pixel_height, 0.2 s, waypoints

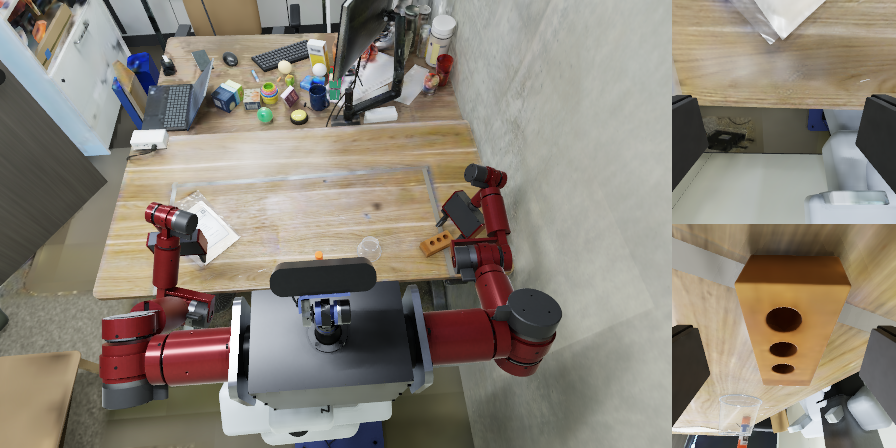R 377 1251 668, -39 90 -20, 46 0 -89, 78. L -487 1144 527, -1 100 -1, 100 1 9, 78. Camera 1309, -2 87 49, 100 2 0

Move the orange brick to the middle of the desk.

R446236041500499499492
